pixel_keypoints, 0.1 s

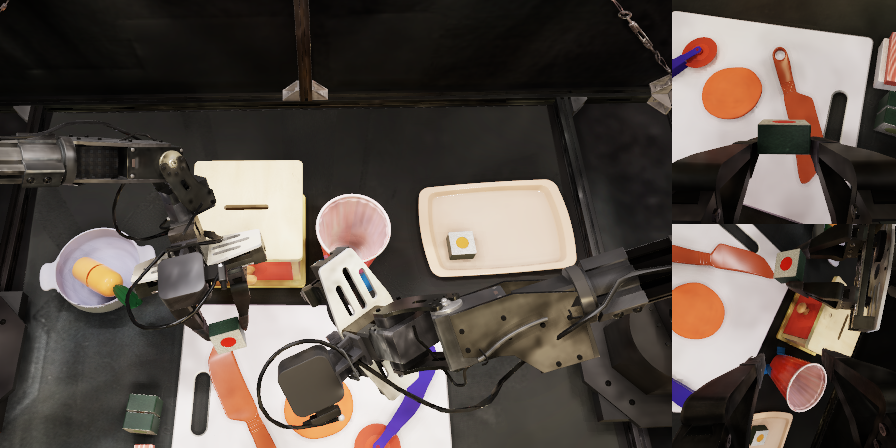R -16 100 692, -52 7 85, -46 -86 -21, 51. L -133 124 770, 23 89 40, -96 27 -4, 36. Camera 866, 2 -44 -90

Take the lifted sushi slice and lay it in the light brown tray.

R549644498501677499468589497 L388492519413642472446620476
